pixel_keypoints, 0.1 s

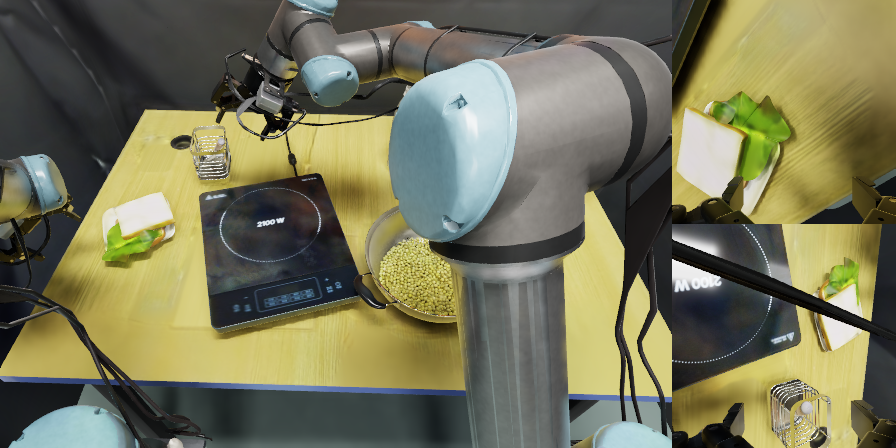R -192 -191 866, -52 50 69, -85 -28 -43, 88. L -515 25 804, 23 40 89, -60 77 -20, 88. Camera 723, 1 -67 -74

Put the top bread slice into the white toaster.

R378354527383429516331400516 L168479500205554500247487500
